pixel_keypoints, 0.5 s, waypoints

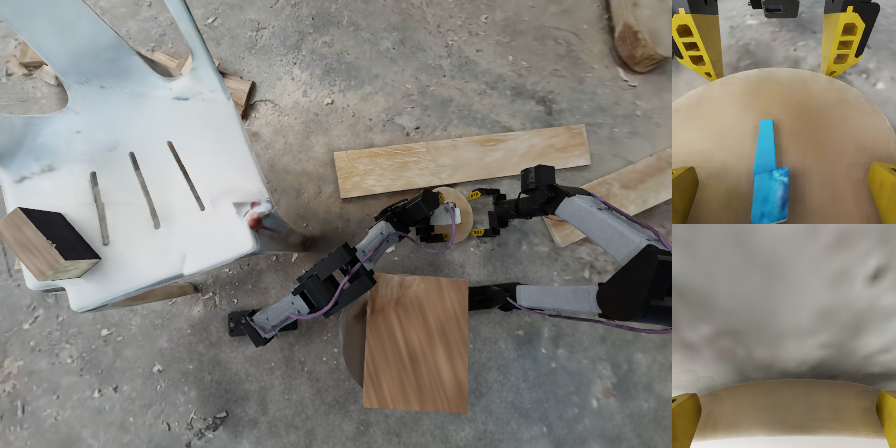R 435 -29 783, -49 10 86, 4 99 -10, 93. L 329 -17 759, 87 2 50, 4 99 -12, 94. Camera 778, 5 -10 -99

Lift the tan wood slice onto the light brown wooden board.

R678479500635459503638516500 L579490501608520501603462502
